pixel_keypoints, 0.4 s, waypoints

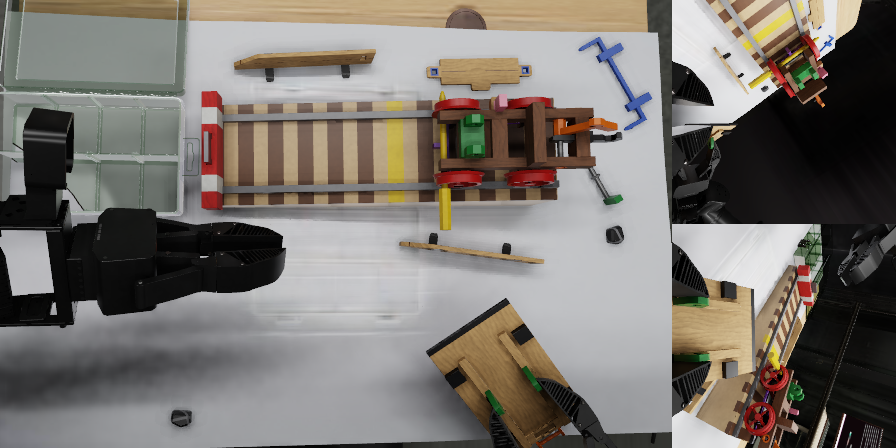R 189 181 608, -54 -79 29, 80 -59 -13, 52. L -59 27 524, 96 -1 28, 24 53 -81, 17. Camera 699, 9 -7 -99

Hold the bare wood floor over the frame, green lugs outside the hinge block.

R688861467582746446603717438 L230550543366598544370556526
